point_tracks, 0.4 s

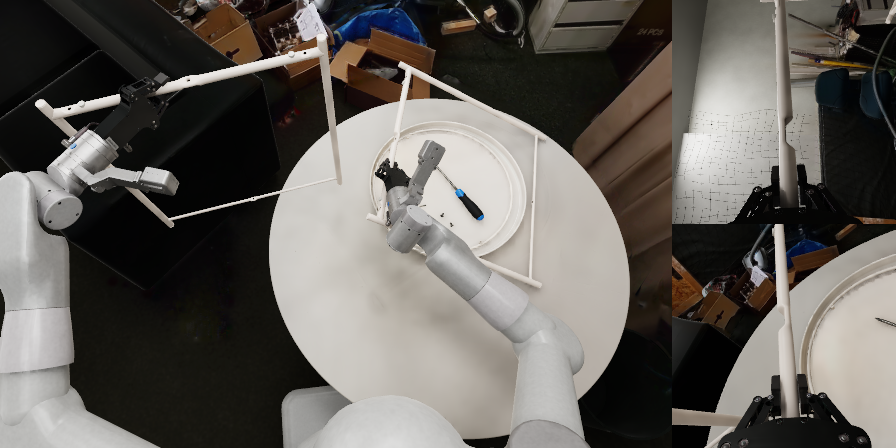R 134 -143 1047, -3 -61 79, 89 34 30, 16. L -291 -232 721, 59 -76 27, 6 38 92, 16. Camera 1113, 0 -39 -92
0: (398.0, 192.8, 0.952)
1: (384.6, 162.7, 1.041)
2: (397.0, 168.3, 1.052)
10: (111.5, 136.5, 0.688)
11: (167.9, 93.0, 0.737)
12: (158.7, 78.7, 0.704)

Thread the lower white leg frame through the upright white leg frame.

0: (415.0, 184.4, 0.905)
1: (400.2, 153.2, 0.993)
2: (406.8, 156.9, 1.001)
10: (111.6, 136.6, 0.688)
11: (166.0, 90.0, 0.730)
12: (160.8, 82.0, 0.711)
